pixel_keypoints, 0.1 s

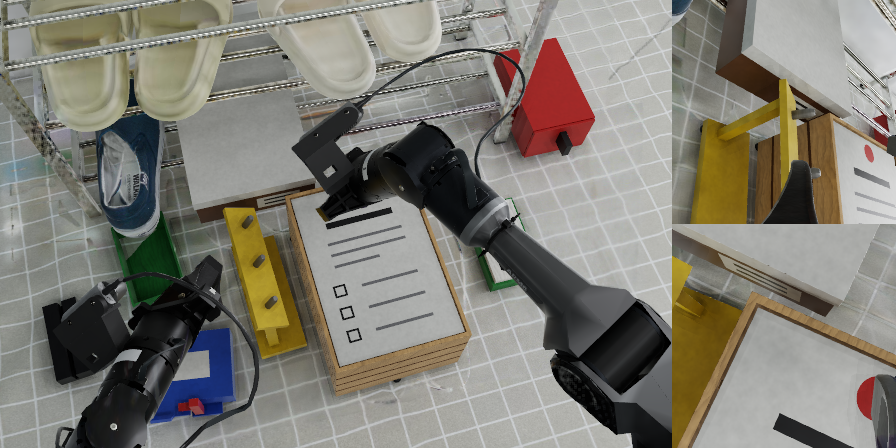R 17 -51 942, -29 5 95, 75 -60 27, 0. L -158 64 815, 21 -59 78, 68 -49 -55, 58. Camera 997, 0 -44 -90

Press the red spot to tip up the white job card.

R546424500 L341746496404595489377645495
